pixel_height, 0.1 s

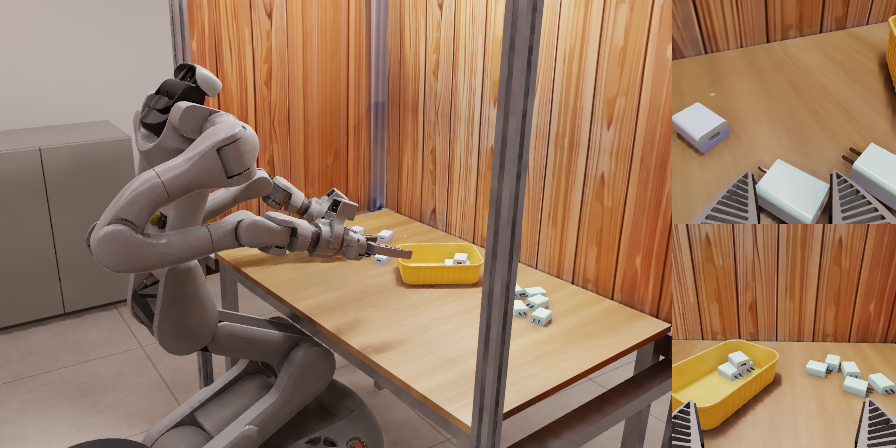R 133 622 1540, 77 32 55, 58 -3 -81, 119. L 100 788 1969, 80 57 20, 24 1 -97, 56. Camera 814, 0 34 94, 100 0 0

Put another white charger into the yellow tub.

L369242038500500499467
